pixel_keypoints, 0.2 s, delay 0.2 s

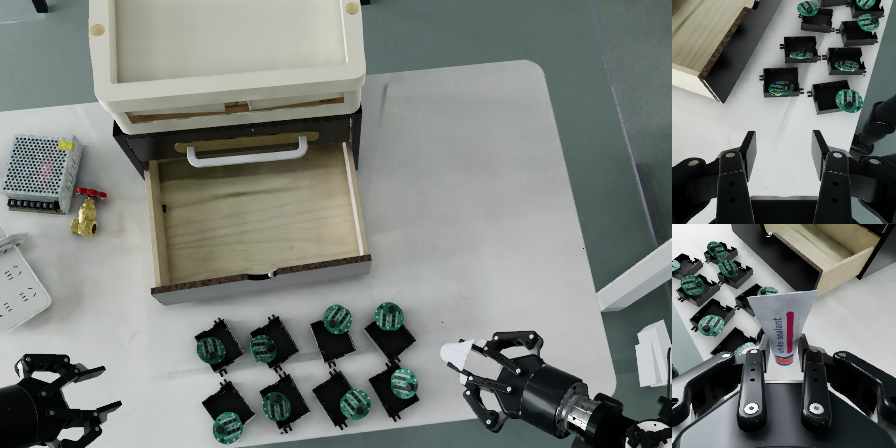R 172 180 900, -65 -23 72, 50 -85 17, 31. L -303 217 873, 56 -6 83, 50 82 -28, 48. Camera 1048, 0 -32 -95

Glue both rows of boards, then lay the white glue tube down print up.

R703743530631709542628674515 L183788500281784499258709501
